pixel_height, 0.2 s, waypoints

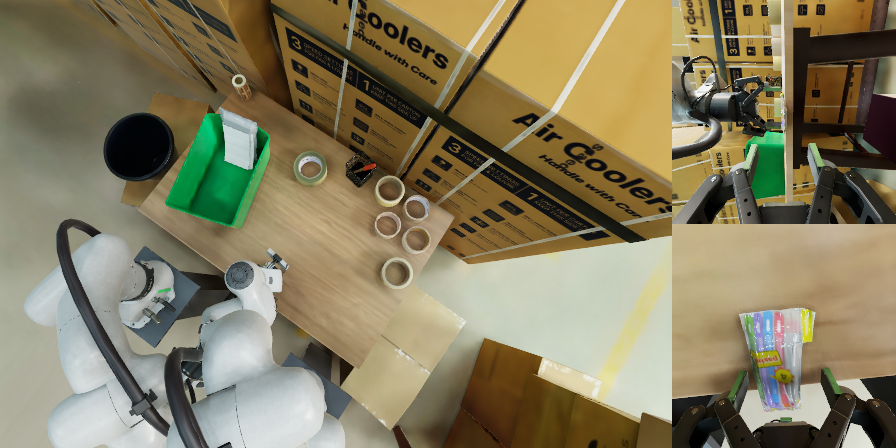R -256 1193 3, -7 99 -8, 76 0 -65, 85. L -366 1193 -122, 65 1 76, -1 100 0, 60. Camera 1201, 0 98 18, 100 0 0

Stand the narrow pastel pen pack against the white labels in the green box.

R260288010501500500501 L224327007500500500499
